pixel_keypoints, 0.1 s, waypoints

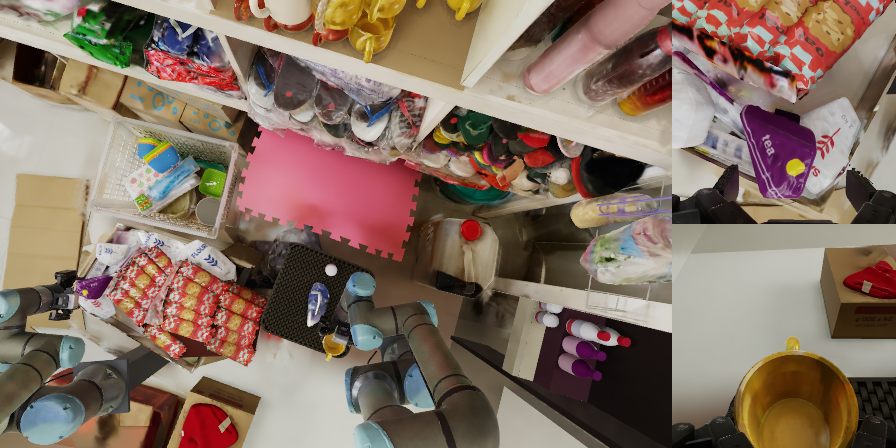R -8 385 1216, -26 72 65, -94 -34 -1, 73. L -826 220 1202, -4 7 100, -8 99 -7, 87. Camera 1202, 4 -7 -100

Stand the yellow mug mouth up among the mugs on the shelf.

R508648482506682483490674483 L218610499243630500247575499
